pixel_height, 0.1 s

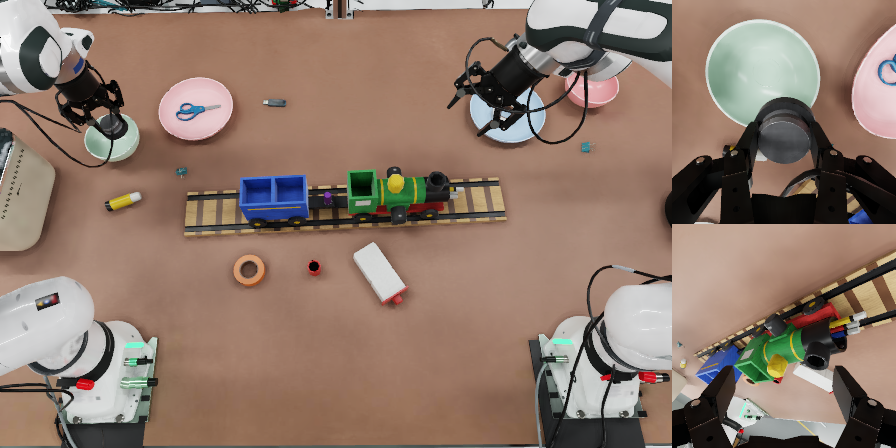R 264 805 547, -51 84 -18, 75 33 -58, 82. L -552 903 614, 5 100 -6, 86 -2 51, 49. Camera 1035, -1 93 36, 100 1 0

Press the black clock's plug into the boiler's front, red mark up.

R432115220506481535501 L134114161487510473460
